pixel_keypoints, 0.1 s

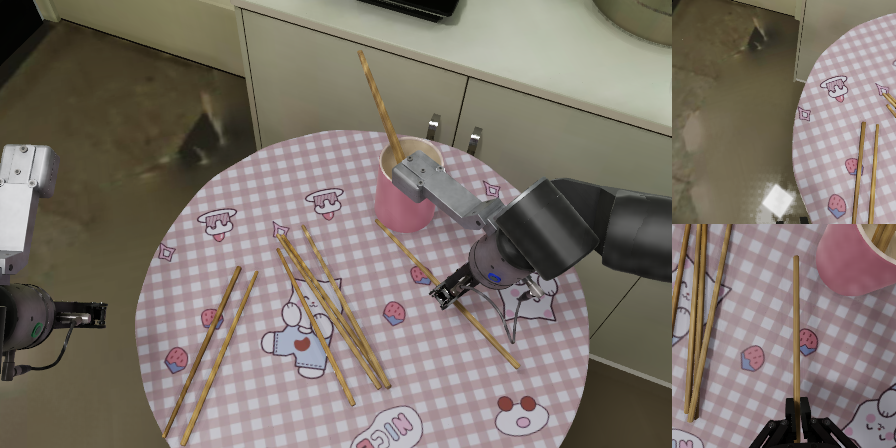R 138 82 846, -17 32 93, 79 -52 33, 5. L -277 98 753, 2 12 99, 100 3 -2, 14. Camera 823, 0 -53 -85

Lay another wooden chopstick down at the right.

R674578499630619502643607499 L201634500267634500233632500
